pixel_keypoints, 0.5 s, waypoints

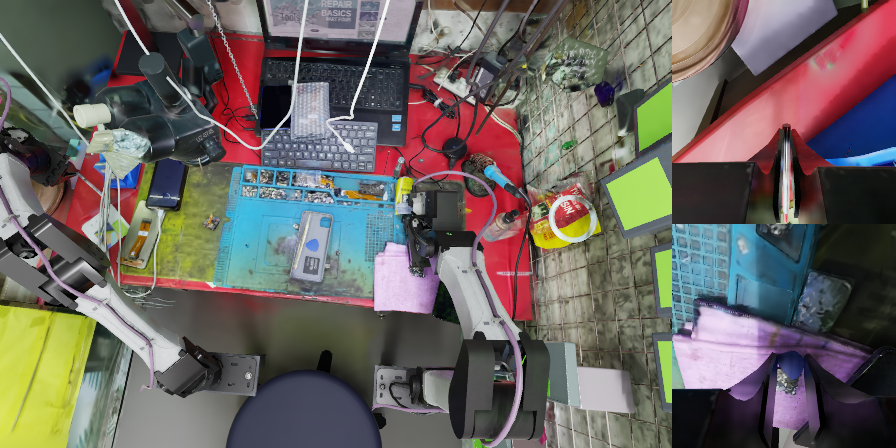R 188 73 883, -4 0 100, 99 -13 4, 23. L -614 -125 899, -22 -17 96, 61 -79 0, 5. Camera 885, 1 -29 -96

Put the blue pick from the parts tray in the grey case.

R600551481576546483591542483 L211422500239415500235424500
